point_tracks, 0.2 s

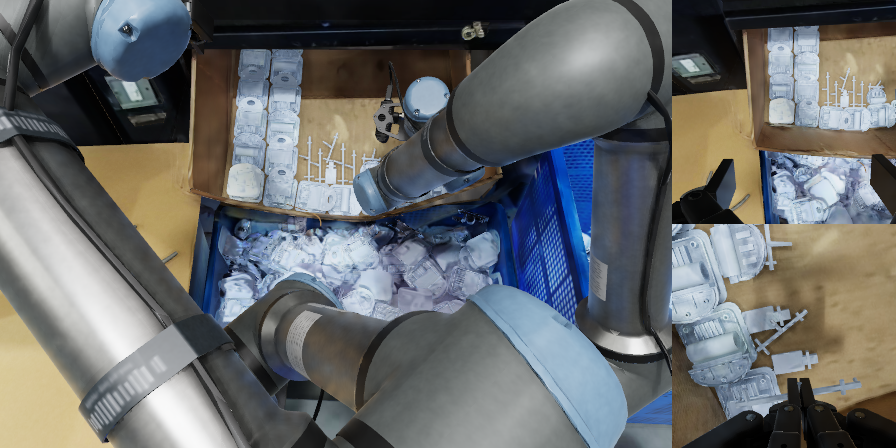R 196 -182 1076, 14 9 99, 19 -98 6, 3. L -222 -233 610, 2 5 100, 100 4 -2, 88. Camera 856, -3 -56 -83
0: (422.8, 130.6, 0.958)
1: (419.8, 150.1, 1.075)
2: (421.5, 140.6, 1.077)
10: (123.3, -2.2, 0.490)
11: (207.7, 47.5, 0.609)
12: (126.4, 45.3, 0.611)

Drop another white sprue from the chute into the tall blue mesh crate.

0: (434.7, 126.4, 0.889)
1: (430.0, 147.1, 1.007)
2: (431.7, 138.1, 1.008)
